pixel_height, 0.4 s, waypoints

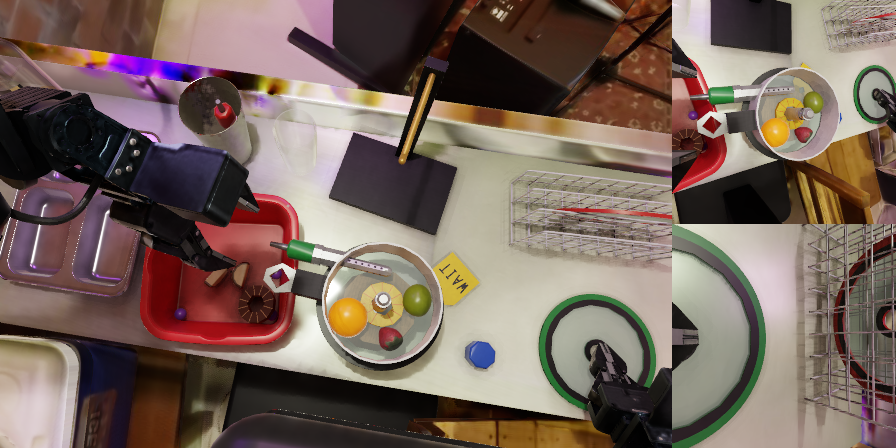R 413 780 -28, 12 69 72, 99 -1 -15, 0. L -109 500 109, 46 87 -17, -35 0 -94, 55. Camera 802, 0 97 23, 100 0 0

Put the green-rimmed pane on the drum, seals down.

R584380019499500501500 L233231302500500500501
